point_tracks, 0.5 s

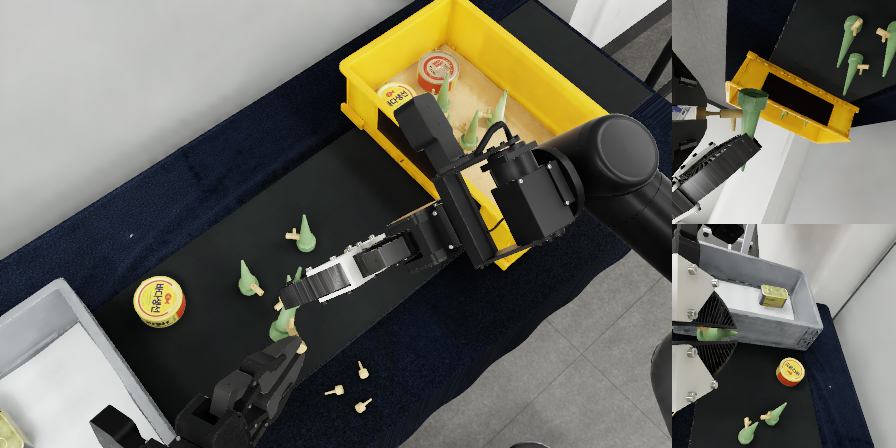R -50 81 895, -73 36 58, 52 -25 82, 13. L -49 148 867, 56 -55 62, -13 -80 -59, 11. Camera 1117, 0 -45 -89
0: (370.7, 259.3, 0.826)
1: (285.3, 297.5, 0.881)
2: (301.2, 288.4, 0.909)
10: (225.6, 428.7, 0.793)
11: (291.1, 343.6, 0.858)
12: (295.7, 362.8, 0.876)

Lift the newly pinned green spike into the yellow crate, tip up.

0: (370.6, 259.4, 0.826)
1: (288.5, 295.8, 0.887)
2: (298.0, 290.3, 0.903)
10: (222.2, 421.4, 0.802)
11: (288.1, 341.2, 0.870)
12: (291.1, 353.3, 0.882)
